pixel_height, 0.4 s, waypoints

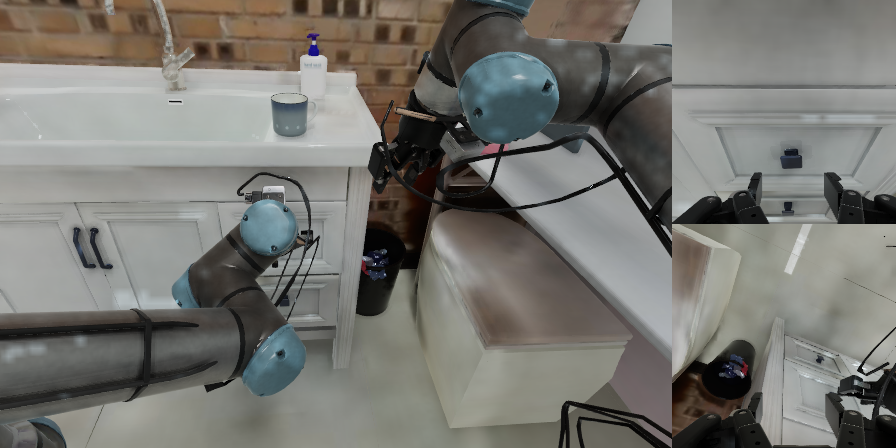R 115 290 542, -18 93 33, -88 0 -48, 61. L -100 486 615, -8 67 74, 99 0 11, 60. Camera 897, 3 58 82, 100 -5 0

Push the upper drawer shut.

R394183607500500500499 L279242411500500500499
